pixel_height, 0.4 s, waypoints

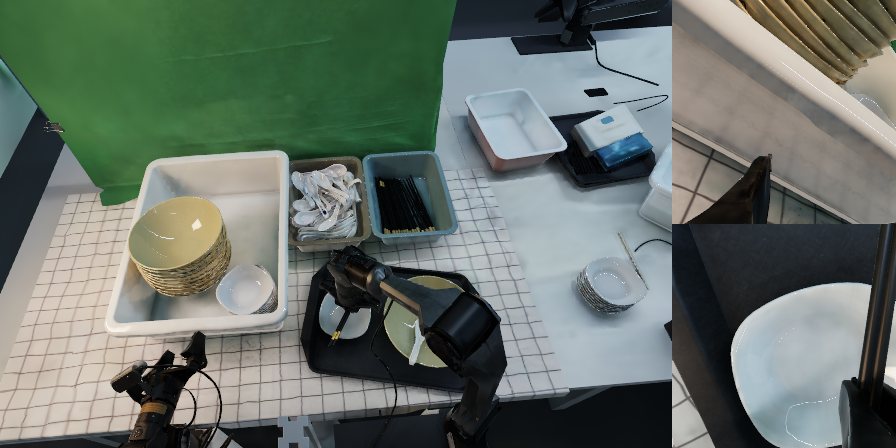R 12 911 397, 2 100 5, 91 0 -42, 11. L -346 849 280, 1 31 95, 79 -59 18, 100. Camera 990, -2 82 57, 100 3 0

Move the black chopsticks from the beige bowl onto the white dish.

R345305069503502499489
